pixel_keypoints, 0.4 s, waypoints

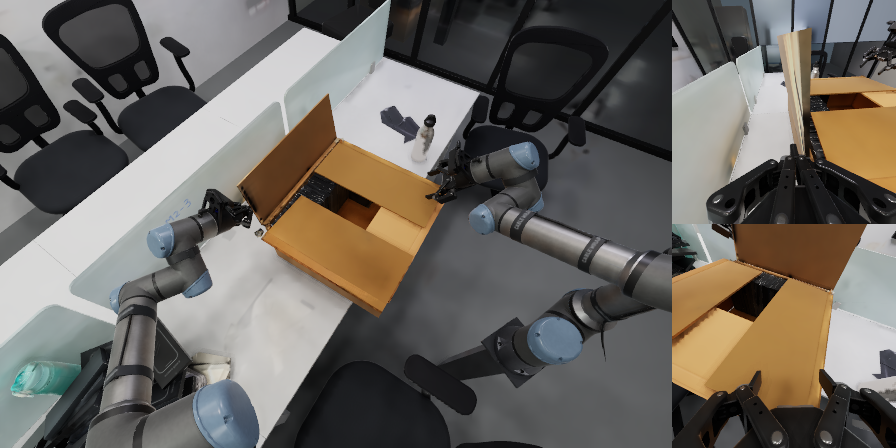R 310 -129 1050, -64 17 75, 19 -91 36, 87. L -266 -52 993, 51 -31 80, 80 52 -31, 0. Camera 1107, 0 -50 -87

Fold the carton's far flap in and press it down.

R624428500589466498592421501 L395492478428483481424477482
